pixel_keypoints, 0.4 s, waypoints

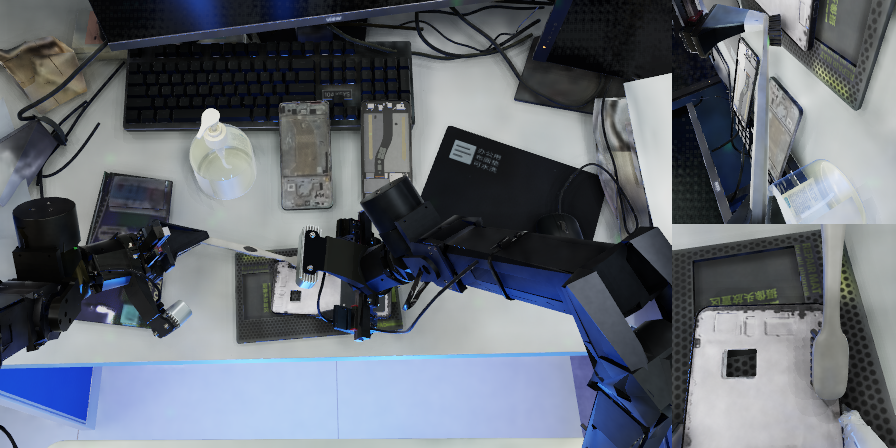R -13 84 887, -66 30 69, 4 -91 42, 74. L -173 18 830, 78 -24 57, -49 33 81, 7. Camera 866, 1 -39 -92

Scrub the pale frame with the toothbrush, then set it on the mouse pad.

R552559500488621510490565491 L275570499371545485375536490
